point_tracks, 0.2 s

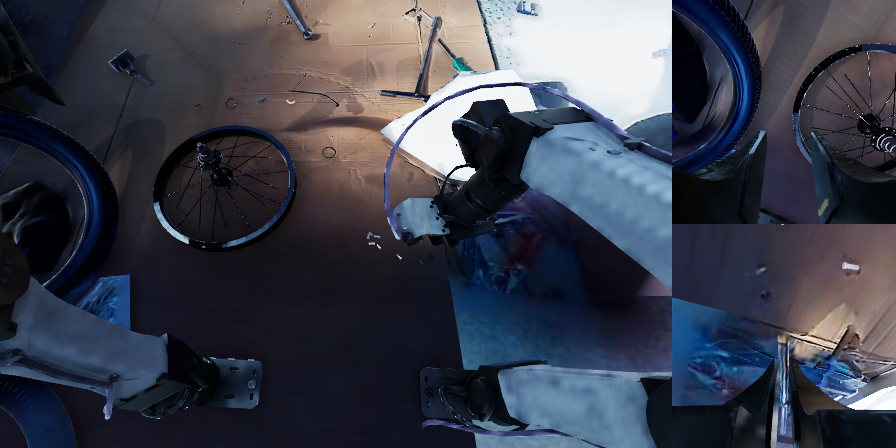R 208 16 528, -17 45 87, -31 -87 39, 8. L -413 -172 410, -22 -7 97, 89 -42 17, 35. Camera 559, -1 -39 -92
0: (495.8, 197.3, 0.423)
1: (456.1, 240.0, 0.522)
2: (448.9, 226.3, 0.533)
10: (-53.7, 58.9, 0.293)
11: (59.2, 92.7, 0.414)
12: (16.9, 106.7, 0.405)

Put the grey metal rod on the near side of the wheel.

0: (497.8, 196.9, 0.415)
1: (455.8, 237.6, 0.517)
2: (450.7, 227.5, 0.525)
10: (-53.1, 59.0, 0.293)
11: (59.5, 92.8, 0.415)
12: (17.0, 106.9, 0.405)
